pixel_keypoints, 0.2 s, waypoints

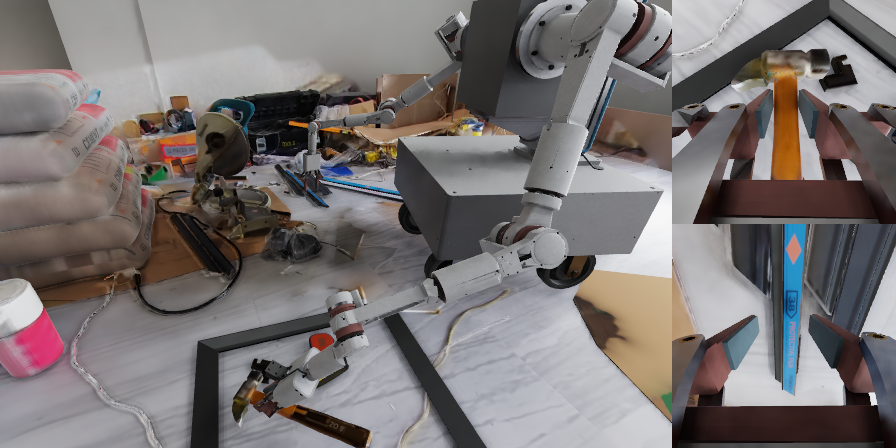R -129 -185 1713, -6 85 53, 86 -22 45, 56. L -152 373 704, -57 57 59, 38 -45 81, 29. Camera 733, 0 -87 -49

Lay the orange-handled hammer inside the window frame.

R476415500468449498483445502 L457735503433753487427764520
